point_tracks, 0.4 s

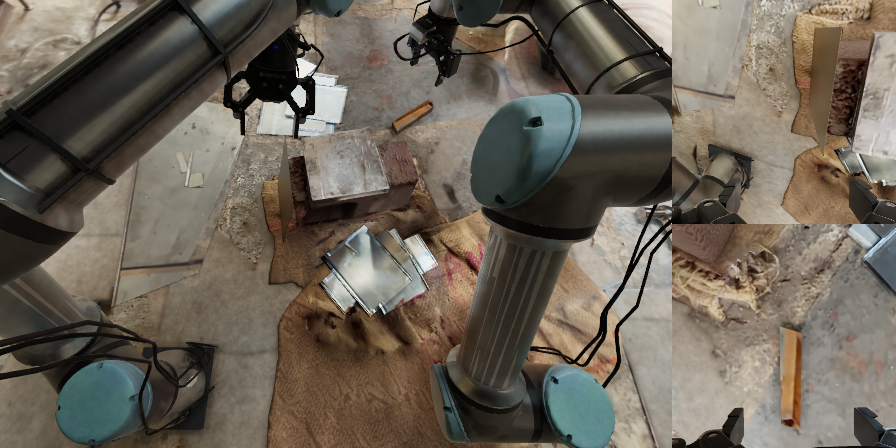R 241 -401 816, 1 38 93, -61 -73 31, 88. L -120 -160 550, -16 80 57, 95 -2 31, 88. Camera 776, -1 -38 -93
0: (439.6, 31.3, 0.704)
1: (440.1, 86.4, 0.799)
2: (412.1, 63.0, 0.832)
10: (272.4, 62.2, 0.482)
11: (298.9, 137.6, 0.567)
12: (238.2, 133.7, 0.534)

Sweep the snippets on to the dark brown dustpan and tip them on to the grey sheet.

done
